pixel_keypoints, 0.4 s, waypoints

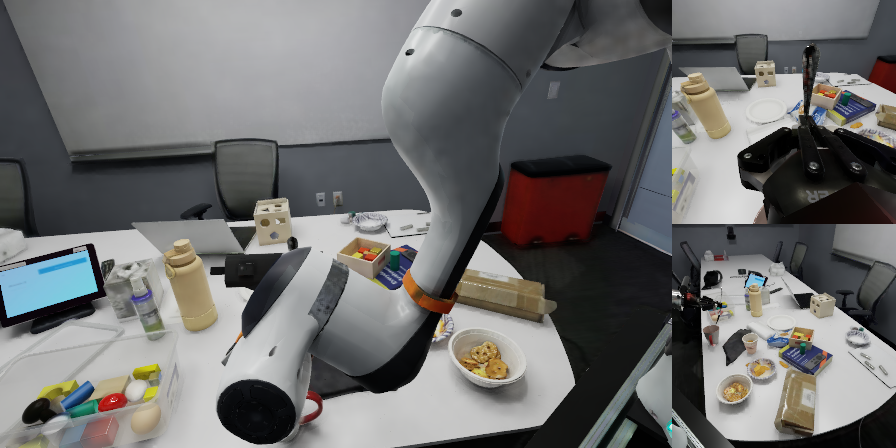R -78 118 617, -3 -13 99, 100 -3 3, 7. Camera 630, -7 -90 -42

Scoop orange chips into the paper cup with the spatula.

R437663466437614469449612471
